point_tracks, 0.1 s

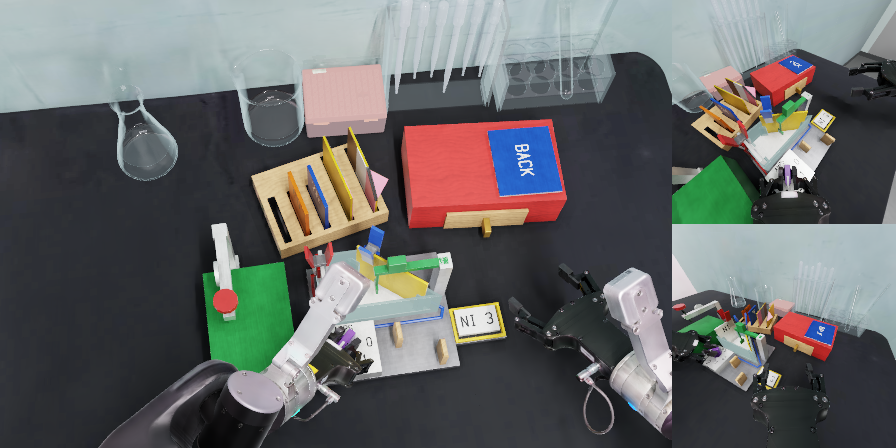R 247 81 1022, -51 -54 67, 83 -50 23, 69. L 10 146 1065, 41 -19 89, 80 54 -26, 17. Camera 1084, 0 -42 -91
0: (617.9, 358.0, 0.942)
1: (514.7, 312.4, 1.012)
2: (572.7, 273.3, 1.032)
10: (300.3, 375.4, 0.958)
11: (356.1, 350.4, 1.061)
12: (332.2, 333.3, 1.070)

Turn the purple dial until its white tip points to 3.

0: (618.0, 357.7, 0.942)
1: (514.4, 312.5, 1.011)
2: (572.9, 273.0, 1.032)
10: (298.7, 375.0, 0.951)
11: (355.5, 350.3, 1.053)
12: (330.6, 332.5, 1.063)
